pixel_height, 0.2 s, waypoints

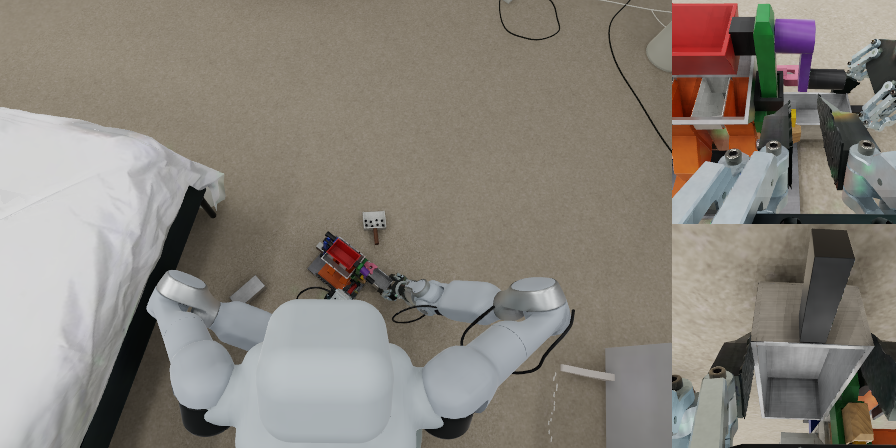R 176 1463 300, -38 86 33, -62 3 -78, 56. L 62 1305 257, 57 48 67, 76 0 -64, 18. Camera 1495, 0 94 34, 100 0 0

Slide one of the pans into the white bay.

R381281033500500500487 L355286189500500500501
